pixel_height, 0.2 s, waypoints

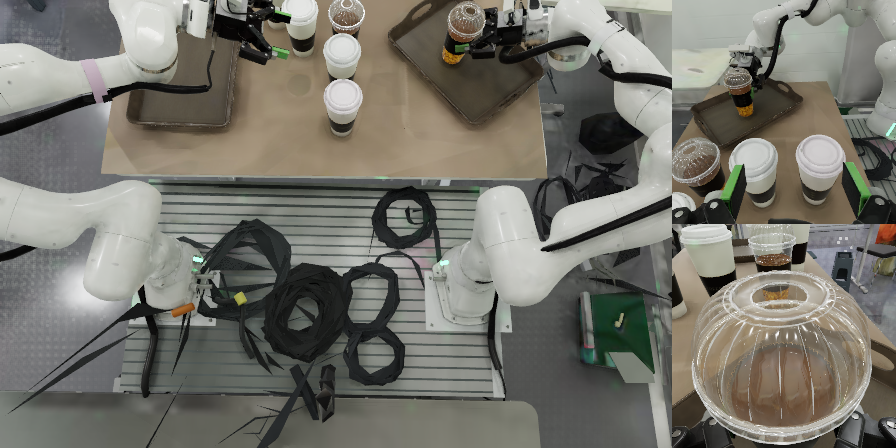R 343 1007 800, -93 34 14, 15 1 99, 73. L -88 805 634, 94 34 -2, -2 0 -100, 83. Camera 1102, 1 97 26, 100 -1 0

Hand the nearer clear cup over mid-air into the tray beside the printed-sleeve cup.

R458038088500500500460 L291037297500500500500
